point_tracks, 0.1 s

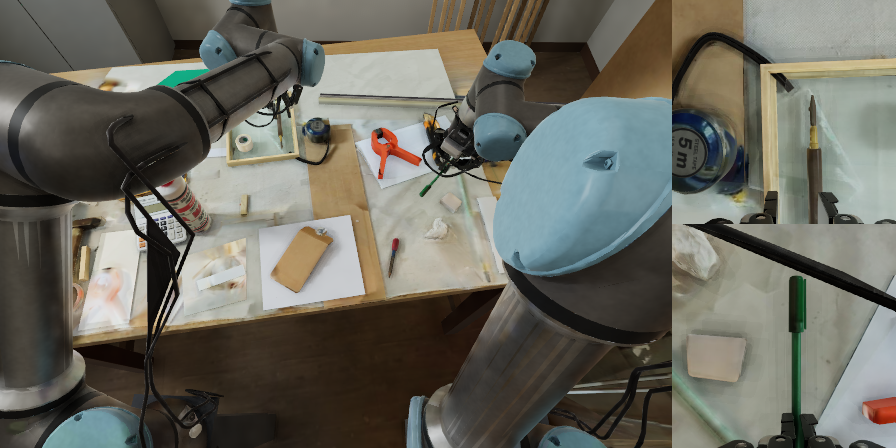R 266 -139 869, -7 42 90, -76 -61 22, 7. L -142 -294 948, 7 47 88, -99 13 1, 30. Camera 766, -2 -46 -89
0: (465.9, 134.3, 0.761)
1: (450.7, 169.7, 0.866)
2: (441.4, 163.2, 0.872)
10: (271.7, 74.6, 0.842)
11: (272.7, 113.8, 0.949)
12: (291.5, 111.3, 0.948)

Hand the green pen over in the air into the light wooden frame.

0: (462.3, 115.1, 0.732)
1: (434.2, 147.6, 0.841)
2: (427.7, 142.1, 0.840)
10: (282.5, 62.6, 0.784)
11: (290.0, 106.2, 0.891)
12: (309.5, 102.6, 0.881)
